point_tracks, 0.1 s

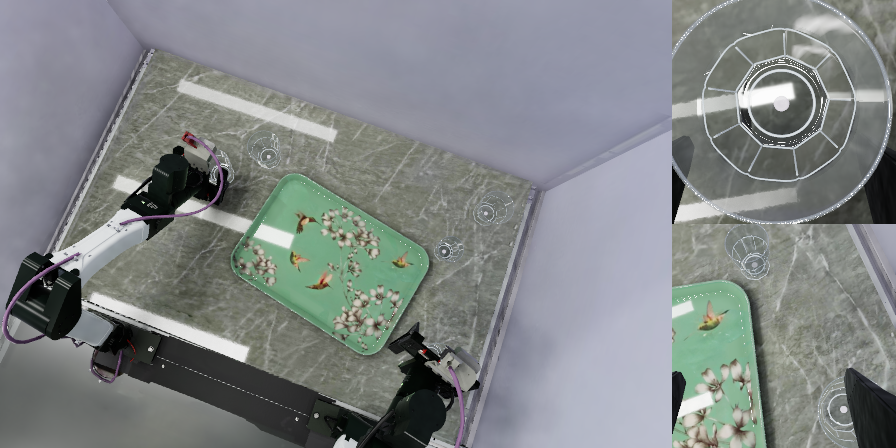R 187 221 810, 54 -64 55, 78 62 -4, 86. L -318 -125 1101, 34 -54 77, 88 46 -7, 86. Camera 1121, 0 -17 -99
0: (406.9, 396.2, 0.744)
1: (413.4, 323.6, 0.812)
2: (458.1, 359.6, 0.807)
10: (182.5, 198.3, 1.009)
11: (229.5, 184.8, 1.097)
12: (193.6, 165.9, 1.105)

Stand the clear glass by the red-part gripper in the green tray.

10: (185.9, 196.0, 1.020)
11: (232.4, 182.2, 1.107)
12: (196.8, 163.7, 1.115)
